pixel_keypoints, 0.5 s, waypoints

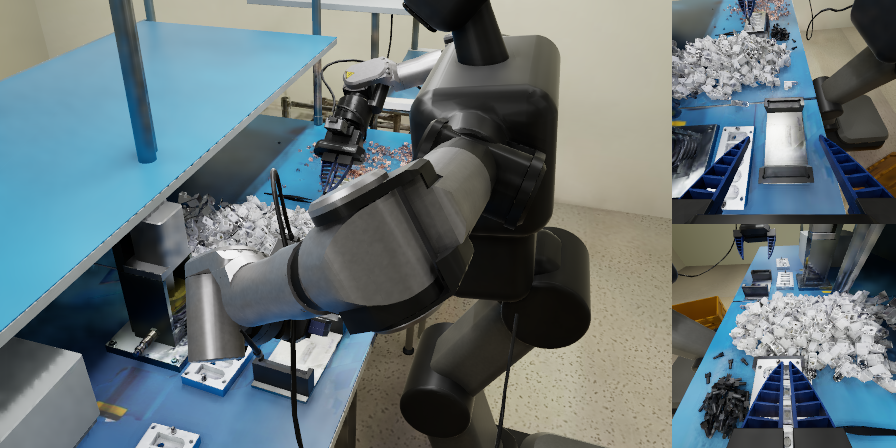R -18 -81 1368, -30 87 -39, -94 -19 29, 7. L -69 151 963, 27 19 94, 93 20 -31, 102. Camera 755, 0 -84 -54

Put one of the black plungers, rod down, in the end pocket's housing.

R507387504496453505487451503 L429635500494656499423625501
